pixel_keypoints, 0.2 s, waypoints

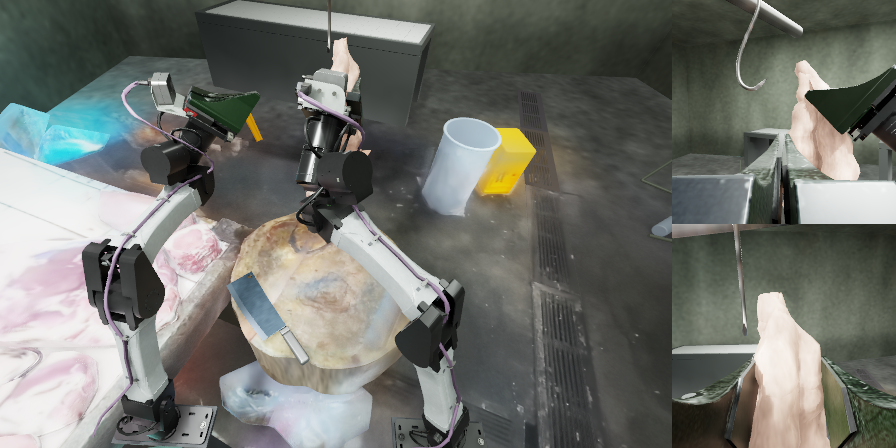R 12 -248 527, 24 -97 2, 97 24 -11, 47. L -160 -239 570, 69 -59 -43, 22 73 -64, 0. Camera 825, 2 -68 -73

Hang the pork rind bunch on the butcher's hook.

R488387521491289525508291531 L385377509417313513416306514
